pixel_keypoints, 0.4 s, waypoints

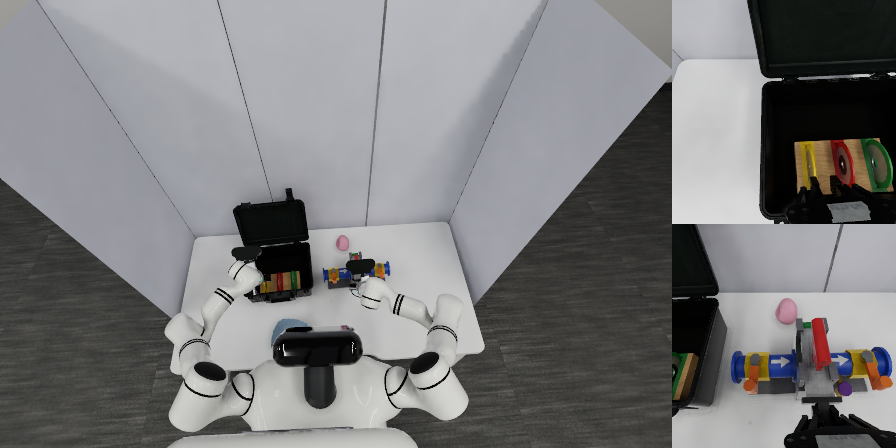R 92 230 1334, -4 7 100, 99 -10 5, 14. L -286 216 1340, -4 22 98, 99 -12 6, 19. Camera 1376, -2 -56 -83

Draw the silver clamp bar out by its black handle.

R529605489522599490527598490 L420581500432583500419585500
